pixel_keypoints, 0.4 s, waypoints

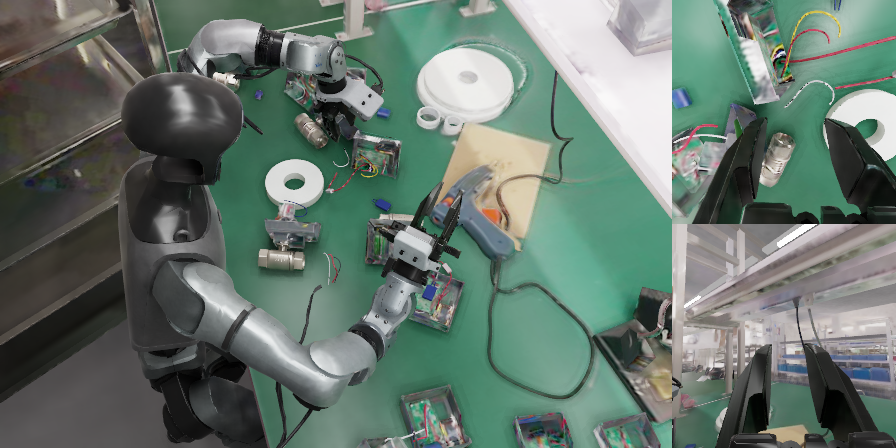R 158 -43 898, 43 -90 -9, 86 44 -27, 23. L 13 -176 1191, 18 62 77, -58 69 -43, 43. Camera 972, 0 -58 -82

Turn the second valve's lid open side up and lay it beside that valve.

R575569500598445500626465500 L504269508520361501528330505
